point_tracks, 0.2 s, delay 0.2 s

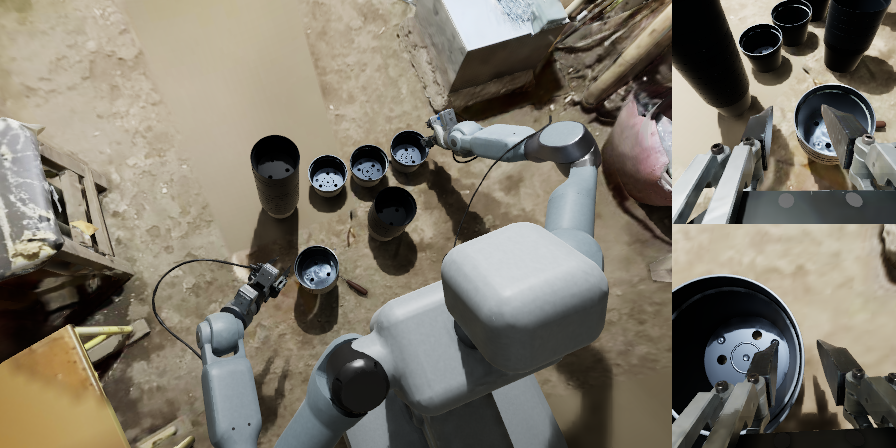R 332 -311 1550, -21 -16 96, 91 -40 13, 33. L -149 110 1176, 38 -47 80, 83 55 -7, 41. Camera 1502, 0 -28 -96
0: (440.1, 138.8, 1.435)
1: (419.2, 142.6, 1.547)
2: (432.0, 137.3, 1.554)
10: (260.7, 288.5, 1.080)
11: (292.0, 269.2, 1.173)
12: (274.0, 257.2, 1.178)

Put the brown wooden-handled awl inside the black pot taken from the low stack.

0: (443.6, 135.6, 1.406)
1: (422.0, 139.8, 1.518)
2: (435.0, 134.4, 1.525)
10: (275.8, 286.4, 1.076)
11: (306.1, 272.8, 1.175)
12: (290.6, 258.0, 1.178)
